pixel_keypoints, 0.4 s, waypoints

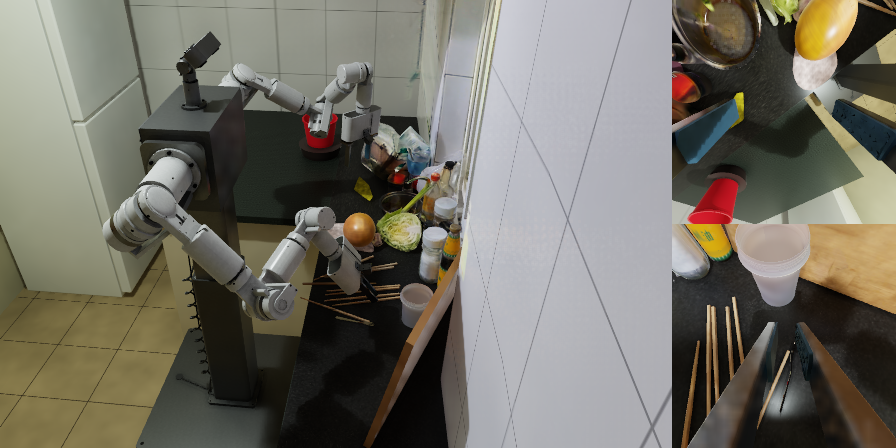R 107 206 1577, 60 68 42, -7 57 -82, 17. L 77 -232 1944, -7 83 55, -72 35 -61, 94. Camera 1165, 0 -83 -56

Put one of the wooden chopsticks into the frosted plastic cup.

R509569522527610518525620524 L526357499
